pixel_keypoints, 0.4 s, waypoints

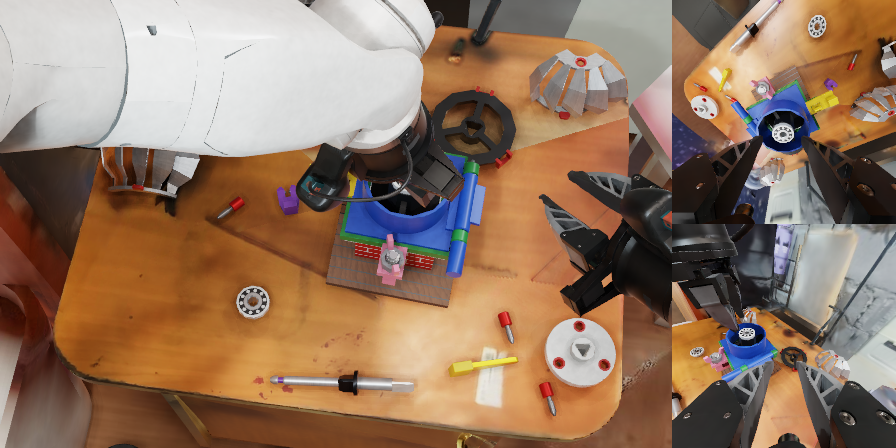R 199 -20 807, -48 -48 74, 78 -62 11, 31. L 58 -51 832, 18 22 96, -74 -61 28, 50. Camera 924, 0 -39 -92

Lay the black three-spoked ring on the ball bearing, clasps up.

R760400610676372624723346624 L548349500534377501598451499
